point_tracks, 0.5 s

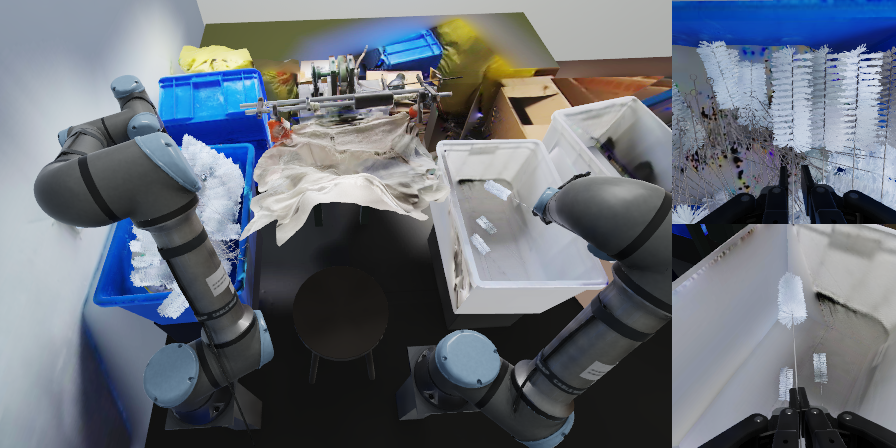R 631 -37 1147, -34 3 94, 82 -48 32, 4. L -538 -184 1200, 1 55 83, -6 -83 55, 15. Camera 994, -1 -55 -83
0: (573.5, 209.5, 1.034)
1: (534.5, 214.1, 1.143)
2: (539.4, 210.5, 1.151)
10: (157.1, 140.8, 1.100)
11: (173.3, 163.9, 1.209)
12: (171.3, 171.9, 1.190)

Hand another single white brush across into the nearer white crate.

0: (558.8, 203.0, 1.065)
1: (530.2, 219.4, 1.173)
2: (534.2, 216.4, 1.179)
10: (159.9, 145.5, 1.115)
11: (175.3, 169.6, 1.221)
12: (174.1, 174.1, 1.210)
